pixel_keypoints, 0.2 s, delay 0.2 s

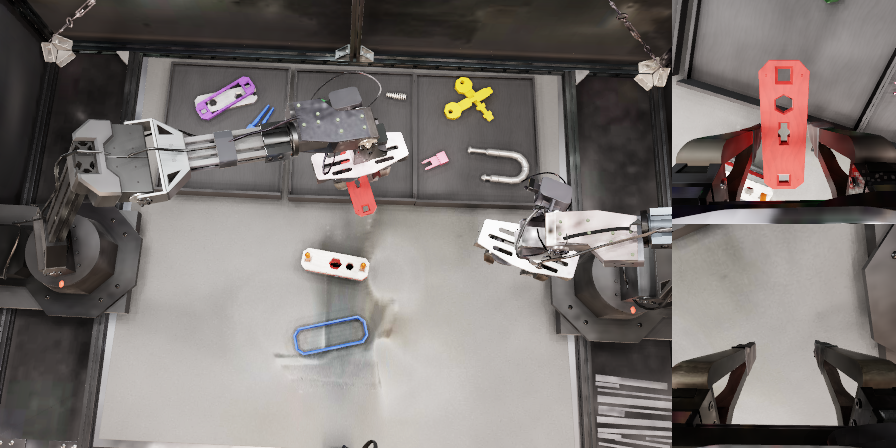R 284 66 971, -1 24 97, 93 35 -8, 49. L 37 -75 1006, 0 24 97, 96 -28 7, 37. Camera 1061, 0 -23 -97

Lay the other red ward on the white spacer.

R694538500649547500691571500 L522407481526442482514443486
